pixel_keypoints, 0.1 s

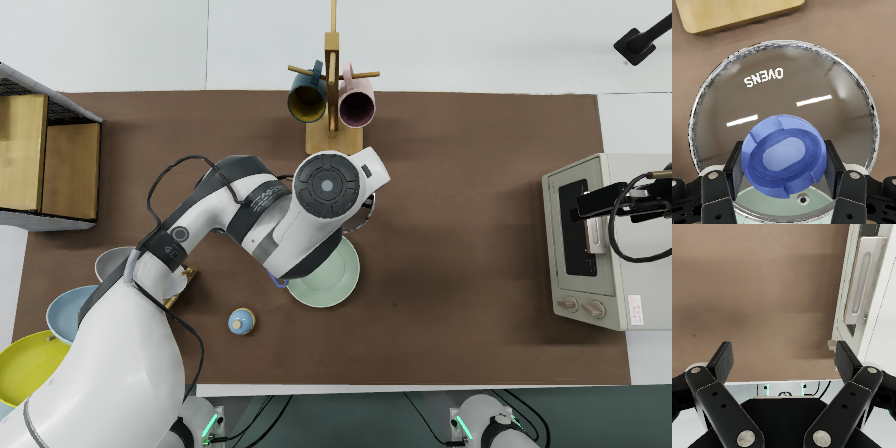R 409 -11 430, 2 25 97, 100 1 -2, 88. L 8 -65 632, 5 -7 100, 97 25 -3, 60. Camera 749, 0 -12 -99

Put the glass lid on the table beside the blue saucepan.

L520448509527457508510450506
